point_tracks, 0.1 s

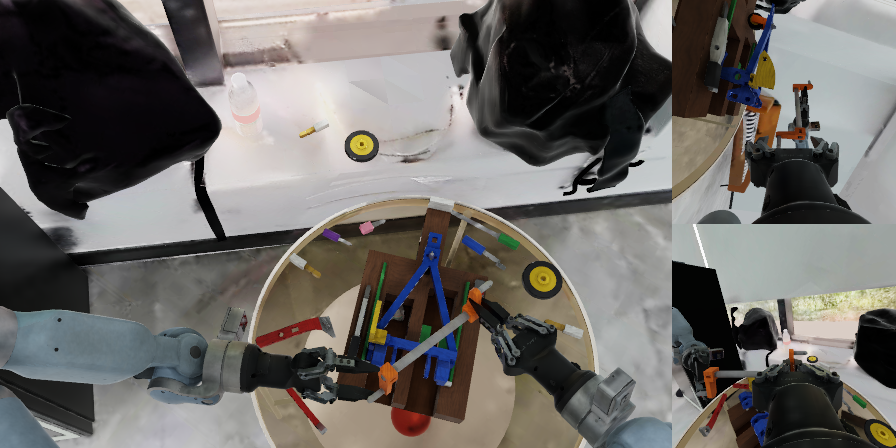R 203 111 976, -60 -59 54, 80 -50 34, 9. L 57 226 963, 99 9 -10, -3 -61 -79, 86. Camera 1232, 0 -40 -92
0: (539.4, 358.7, 0.911)
1: (468.8, 306.4, 0.972)
2: (483.3, 295.6, 0.981)
10: (293.3, 372.8, 0.976)
11: (376.7, 365.7, 0.921)
12: (375.4, 397.3, 1.005)

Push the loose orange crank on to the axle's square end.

0: (539.3, 358.8, 0.911)
1: (471.0, 304.8, 0.973)
2: (481.0, 297.3, 0.980)
10: (298.6, 373.4, 0.973)
11: (382.5, 366.9, 0.918)
12: (380.6, 398.5, 1.003)
